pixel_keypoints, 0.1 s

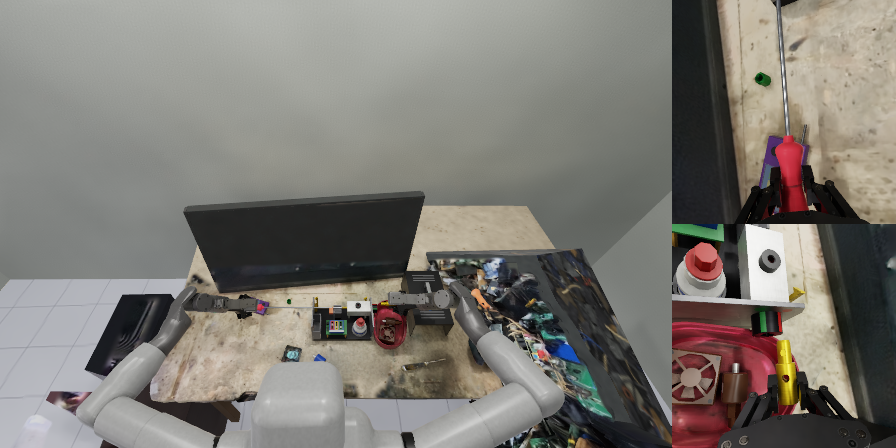R 214 308 1148, -58 25 77, 1 -95 32, 18. L -322 327 1167, 50 29 81, 0 94 -34, 21. Camera 1149, 1 -70 -72

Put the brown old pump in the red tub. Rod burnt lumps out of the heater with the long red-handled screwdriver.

R579616500555622503555614498 L395621500419628503420620497
